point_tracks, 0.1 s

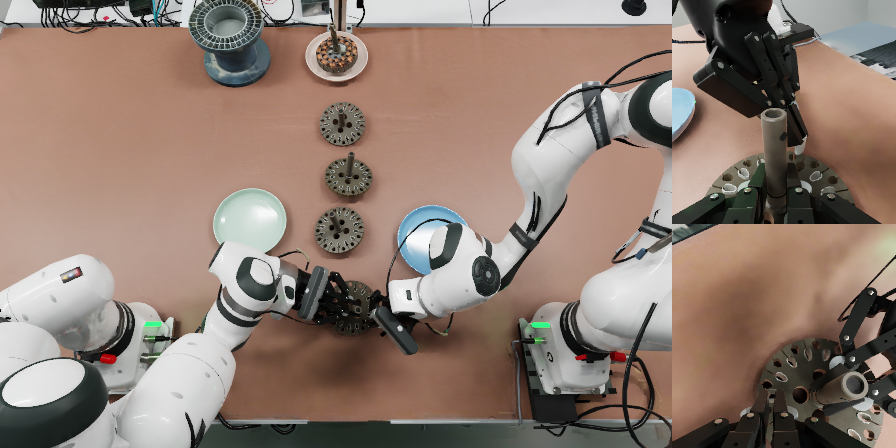R 87 234 965, -51 41 75, -65 -76 -3, 8. L 41 204 976, 83 40 39, -36 92 -18, 18. Camera 1043, 0 -34 -94
0: (404.3, 308.9, 0.875)
1: (376.2, 325.8, 0.966)
2: (368.6, 317.1, 0.965)
10: (310.7, 291.5, 0.929)
11: (350.1, 315.4, 0.973)
12: (355.5, 300.6, 0.980)

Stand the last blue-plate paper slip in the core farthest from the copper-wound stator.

0: (402.1, 309.2, 0.876)
1: (373.1, 324.4, 0.968)
2: (367.7, 318.1, 0.967)
10: (310.7, 291.5, 0.929)
11: (351.4, 311.9, 0.974)
12: (354.3, 304.0, 0.978)
